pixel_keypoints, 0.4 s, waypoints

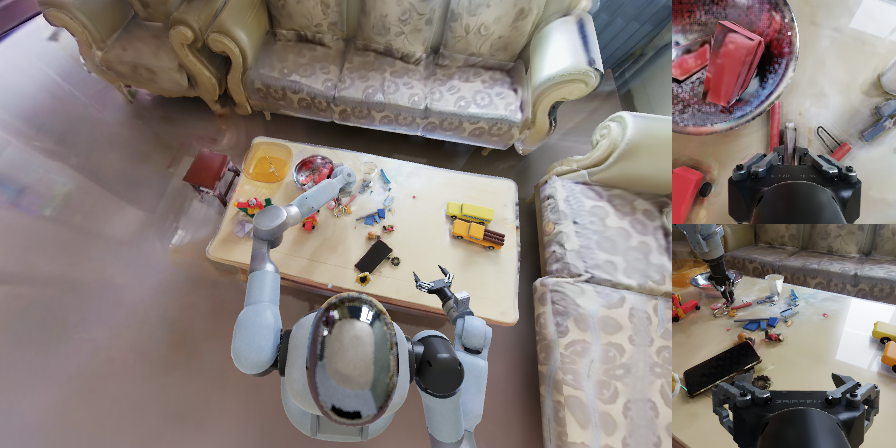R 353 174 1053, -21 -52 83, 97 -23 10, 103. L 17 -132 1318, -3 14 99, 99 -13 5, 17. Camera 1186, 0 -38 -92

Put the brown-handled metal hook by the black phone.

L505452451506461455502462456
